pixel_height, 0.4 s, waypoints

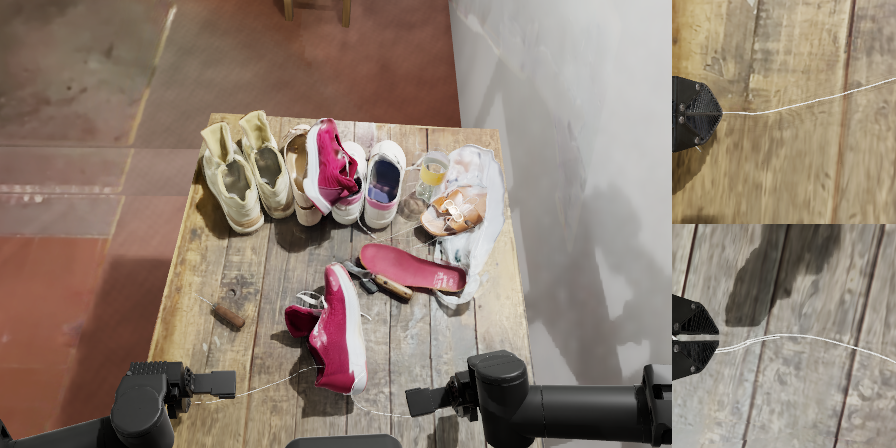R 267 1147 192, 6 100 2, -18 -1 98, 6. L -308 1147 188, -7 100 0, 6 0 -100, 0. Camera 1195, 1 88 47, 100 -1 0

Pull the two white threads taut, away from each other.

R452401038498491505528 L184403048500500500499
